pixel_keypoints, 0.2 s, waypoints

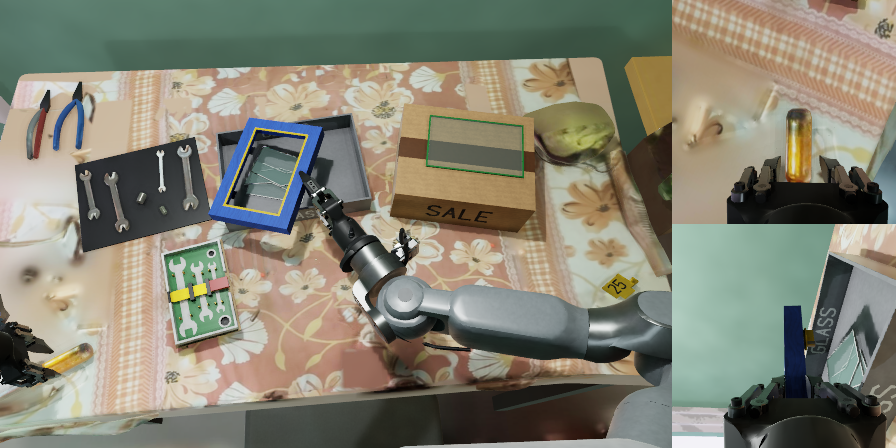R -57 -81 924, -55 -70 45, 16 44 88, 24. L -478 234 859, 11 40 91, 50 77 -40, 46. Camera 916, 0 -41 -91

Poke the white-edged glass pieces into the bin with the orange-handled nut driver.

R505502500467428512470437489 L149678438208727445197670448
